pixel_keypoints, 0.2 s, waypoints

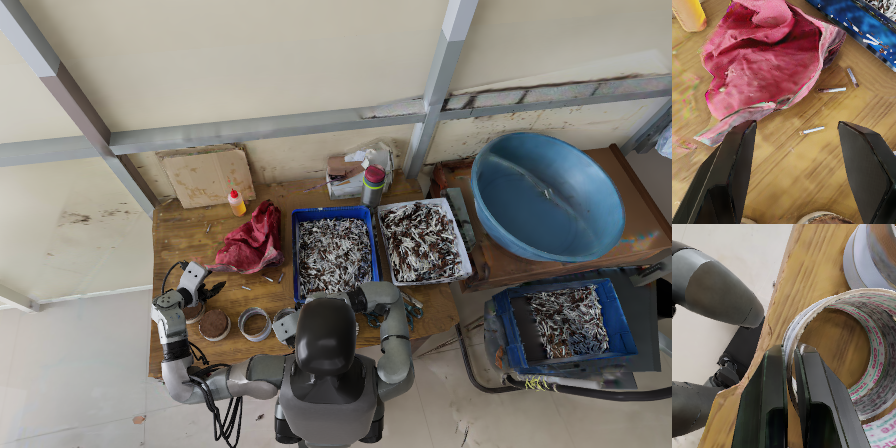R -116 305 1075, -43 63 64, -49 -76 42, 4. L -327 149 1077, 47 -30 83, 81 52 -27, 47. Camera 1166, 2 -48 -88

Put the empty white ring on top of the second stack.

R474636499459672501456664498 L346611500391593499371570501
